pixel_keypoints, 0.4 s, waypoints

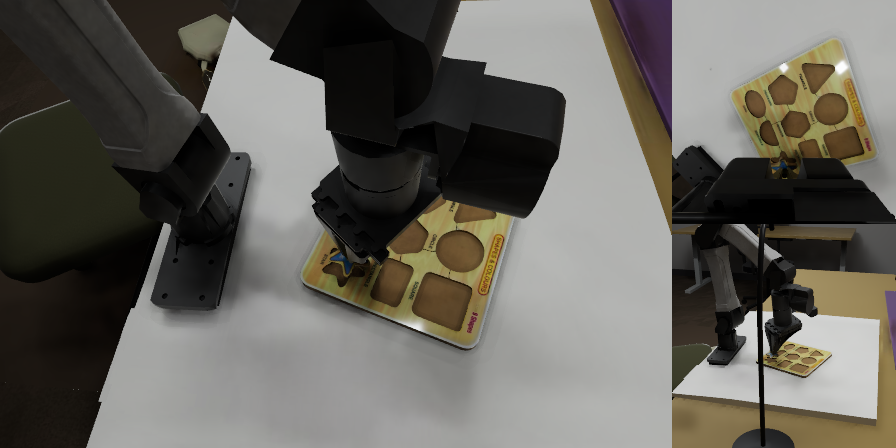R 13 27 412, 11 31 94, 67 68 -30, 6. Camera 409, -9 -51 -86

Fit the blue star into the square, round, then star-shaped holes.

R499493530504539520517559526
